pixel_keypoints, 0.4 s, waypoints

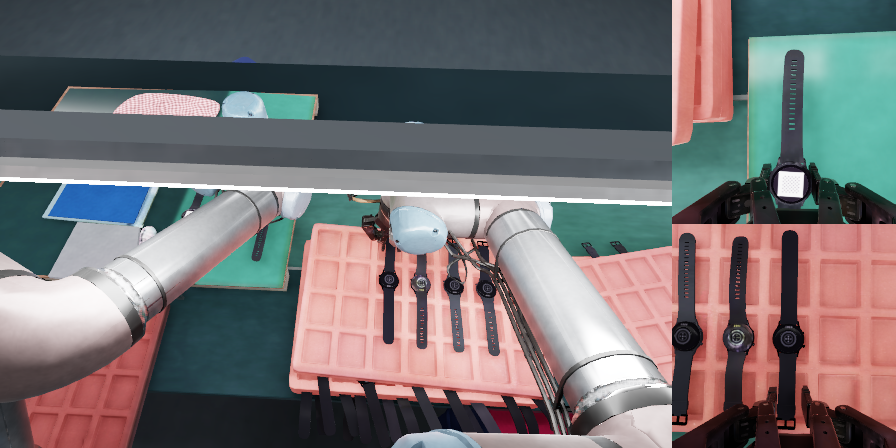R 119 44 860, 0 54 84, -100 -7 5, 29. L -164 -36 966, 0 55 84, -99 -8 6, 43. Camera 899, 0 -54 -84

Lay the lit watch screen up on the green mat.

R562490514567537512541535512 L426436515429482512439484514
